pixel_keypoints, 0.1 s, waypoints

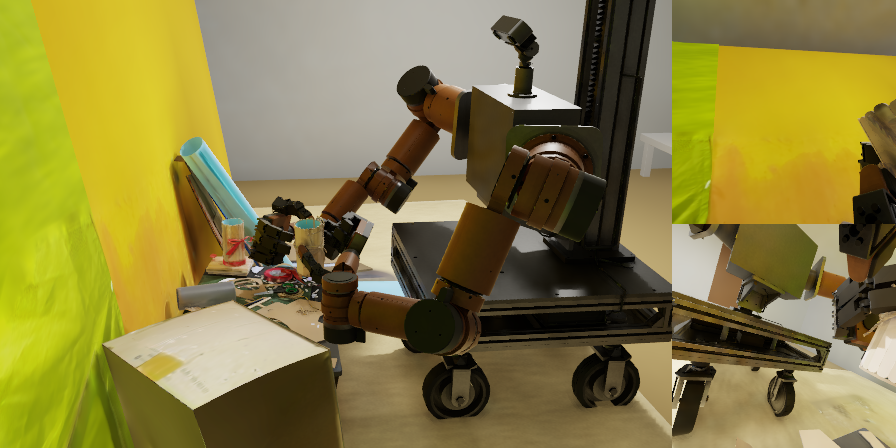R -85 24 1895, 88 6 -48, 40 -64 65, 96, tips -93 -63 158, -136 -164 153, -112 -184 148, -37 -90 42, -19 -109 36. L -69 40 1807, -94 -26 22, 34 -73 60, 53, tips -91 68 153, -119 141 145, -90 154 143, -37 91 42, -19 109 34. Camera 911, 0 -94 -34

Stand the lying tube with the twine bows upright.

R431509500459535501476494499t500499499i501501500m500500500r500500500l499500499 L512617497467591487463622486t499500500i500500500m500500501r500500500l500500500
